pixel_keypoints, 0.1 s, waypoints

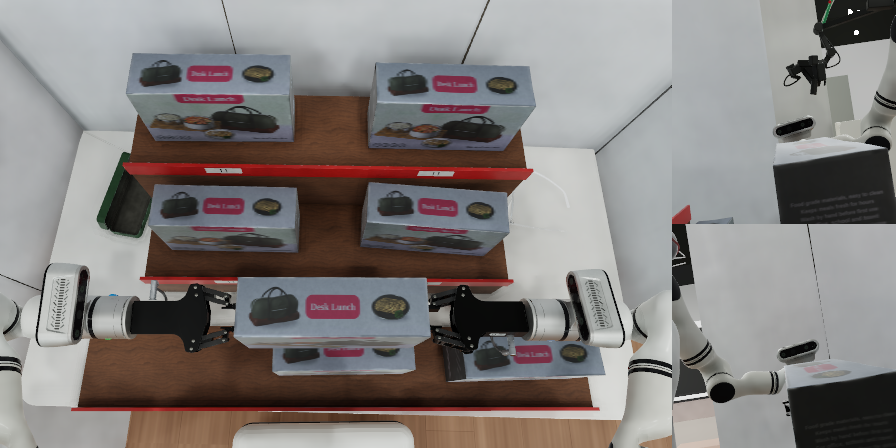R 123 130 642, -100 -1 -3, 0 -88 48, 23. L -136 127 635, 100 1 3, 0 98 -22, 23. Camera 955, 3 -35 -94

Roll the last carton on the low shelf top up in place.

R654638465565672498563620498 L288644476380670501382621498
